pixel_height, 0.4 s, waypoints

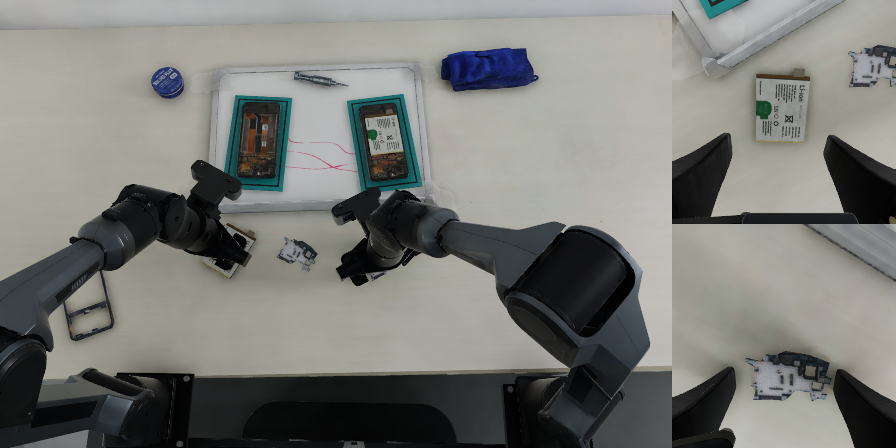R 66 840 231, -1 100 2, 88 0 47, 80. L -201 777 245, 5 99 10, 87 1 -50, 75. Camera 847, -1 94 33, 100 1 0

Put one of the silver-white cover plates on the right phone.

R381261005500500500470 L221245041500500500501
